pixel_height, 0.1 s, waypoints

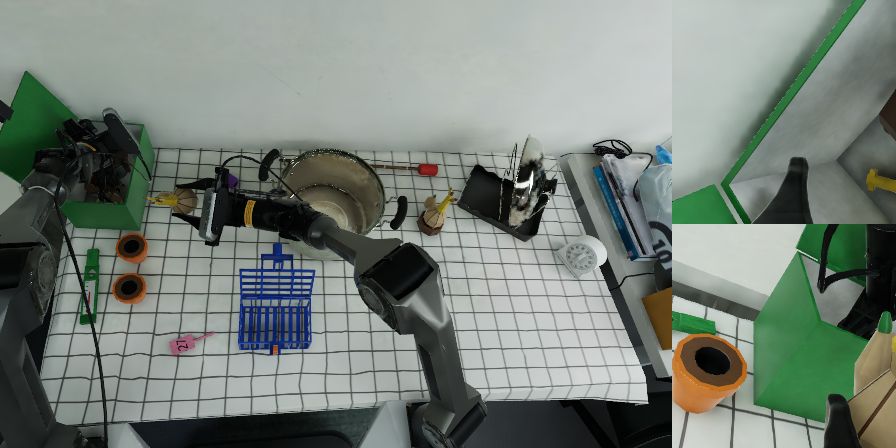R -175 722 403, -95 24 21, 7 -50 86, 46. L -362 782 543, -11 73 67, 55 61 -57, 74. Camera 864, 14 88 46, 99 -16 0

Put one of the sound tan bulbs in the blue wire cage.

R182201141498500501454 L100142108499500499501
